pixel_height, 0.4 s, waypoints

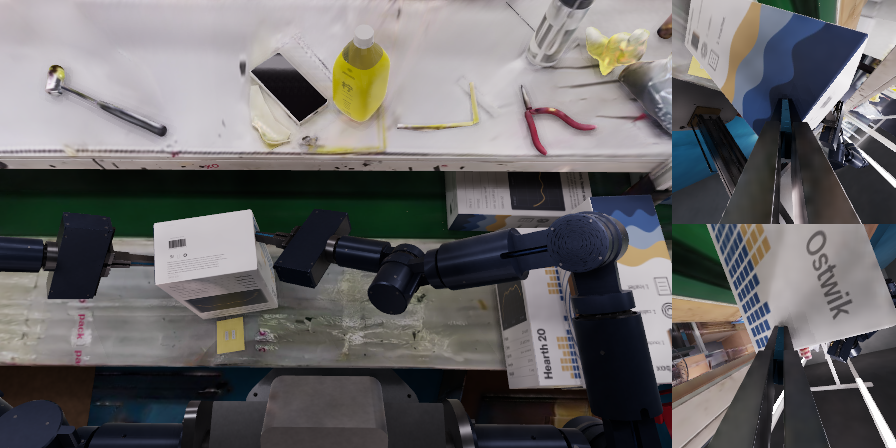R -147 890 311, -88 38 28, -42 -37 -83, 0. L -359 887 262, 78 61 13, 43 -68 60, 0. Camera 1261, 0 93 36, 100 0 0

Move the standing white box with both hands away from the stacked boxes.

R248240371500497501500 L136259376500500499500
